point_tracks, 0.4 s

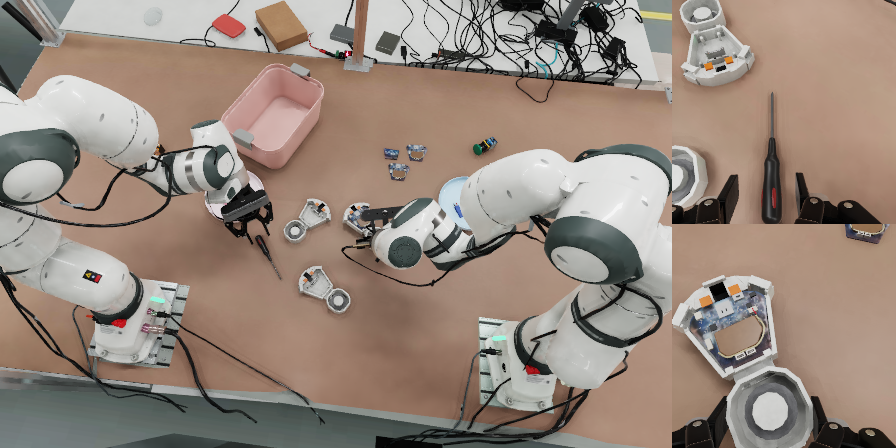R 120 44 1172, -6 -5 100, 99 -11 6, 66. L -222 35 1135, 25 77 58, -87 45 -22, 50. Camera 1122, 2 -41 -91
0: (383.8, 242.6, 1.053)
1: (362.0, 240.3, 1.170)
2: (390.5, 237.2, 1.175)
10: (242.6, 202.7, 1.064)
11: (247.9, 241.7, 1.127)
12: (270.0, 230.7, 1.142)

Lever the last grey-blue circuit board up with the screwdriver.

0: (382.5, 241.6, 1.063)
1: (367.6, 238.5, 1.181)
2: (382.9, 237.2, 1.184)
10: (242.0, 203.0, 1.061)
11: (247.3, 241.9, 1.125)
12: (269.5, 230.6, 1.140)
